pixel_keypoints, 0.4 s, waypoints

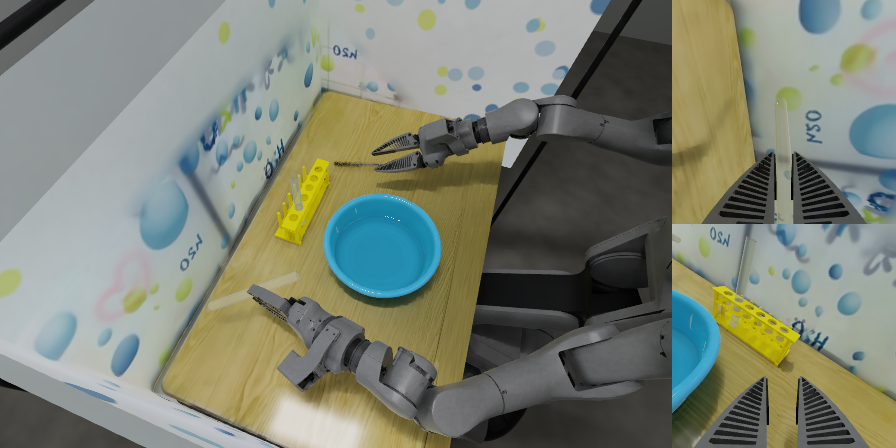R 110 -162 981, -86 19 46, -13 -98 17, 35. L -156 140 764, -78 -31 55, -27 -63 -73, 19. Camera 861, -1 -52 -85

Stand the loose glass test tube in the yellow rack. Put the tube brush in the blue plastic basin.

R587380599546414581546389601 L466645500420601509424609491
